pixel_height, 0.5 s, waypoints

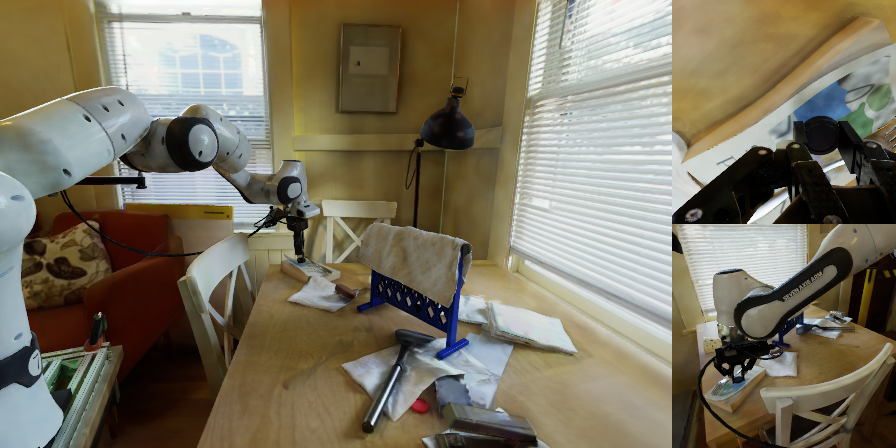R -123 365 1115, 6 99 12, -5 -12 99, 30. Camera 430, 0 21 98, 100 -1 0

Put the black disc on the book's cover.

R302257065499500500471
